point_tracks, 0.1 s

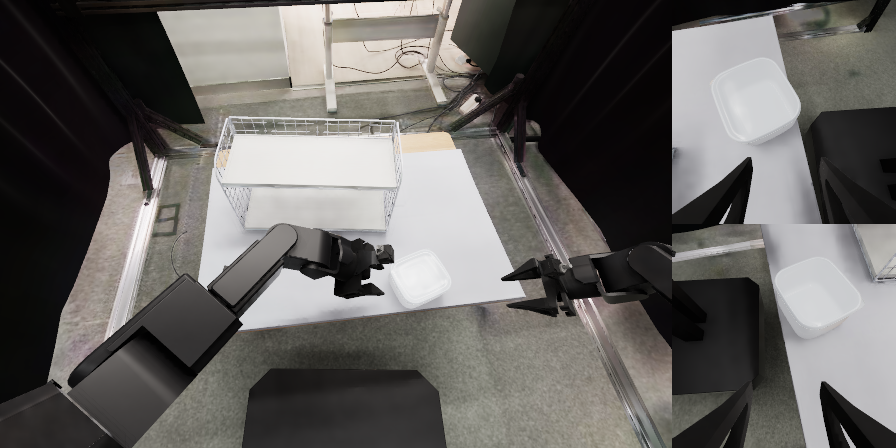R 351 136 600, -73 29 62, 8 -86 50, 52. L 87 114 610, 73 39 56, -8 87 -50, 51. Base. Camera 723, 0 -50 -86
0: (585.2, 281.4, 0.526)
1: (514.7, 309.7, 0.582)
2: (507.2, 274.9, 0.618)
10: (335.4, 261.3, 0.542)
11: (378.3, 297.2, 0.592)
12: (378.5, 263.6, 0.627)
base: (0.000, 0.000, 0.000)

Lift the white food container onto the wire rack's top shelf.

0: (585.2, 281.4, 0.526)
1: (514.7, 309.6, 0.582)
2: (507.2, 275.0, 0.618)
10: (335.4, 261.3, 0.542)
11: (378.3, 297.4, 0.592)
12: (378.5, 263.4, 0.627)
base: (0.010, 0.002, -0.001)
